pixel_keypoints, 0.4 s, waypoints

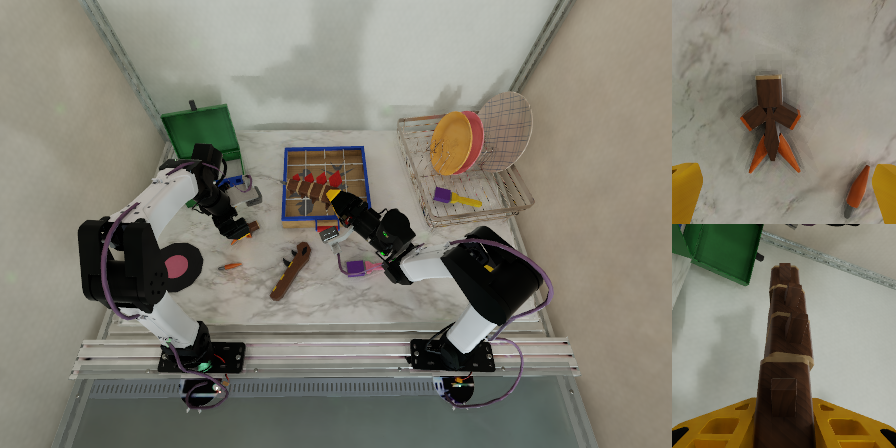R -9 -67 774, -74 -64 21, -10 -20 -97, 22. L -267 -16 870, 22 36 91, 48 77 -42, 86. Camera 854, 2 -51 -86

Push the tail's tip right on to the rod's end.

R534506498496461484495457511 L386474561414523556398478554
